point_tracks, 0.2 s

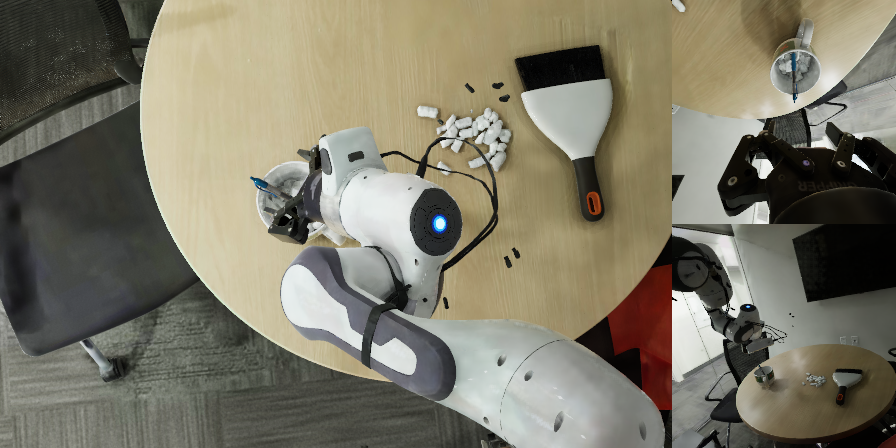R -69 -56 1212, -51 -16 85, -49 86 -13, 87. Camera 1402, -1 -16 -99
0: (329.8, 194.7, 1.111)
1: (305.5, 150.1, 1.219)
2: (266.8, 216.9, 1.205)

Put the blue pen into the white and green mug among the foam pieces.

0: (329.5, 193.1, 1.111)
1: (305.0, 148.5, 1.220)
2: (266.2, 215.6, 1.206)
